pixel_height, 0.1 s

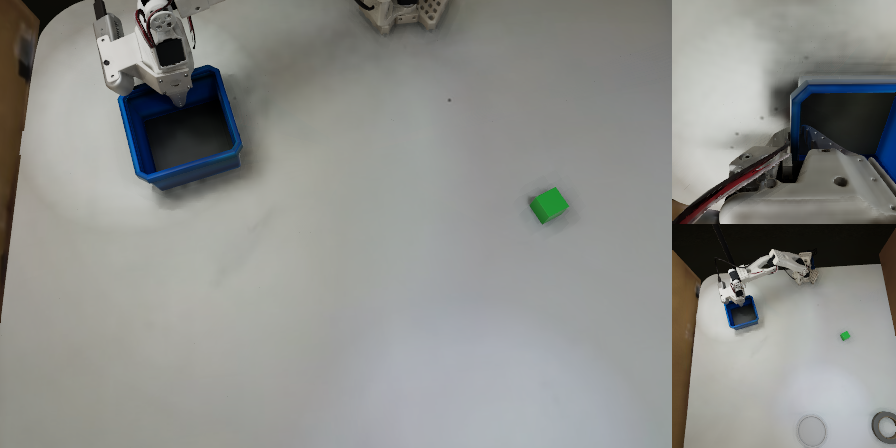R -198 582 370, -12 99 -4, 31 -1 -95, 4. Camera 610, -2 94 33, 100 3 0

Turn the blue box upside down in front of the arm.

R174083036500500500496
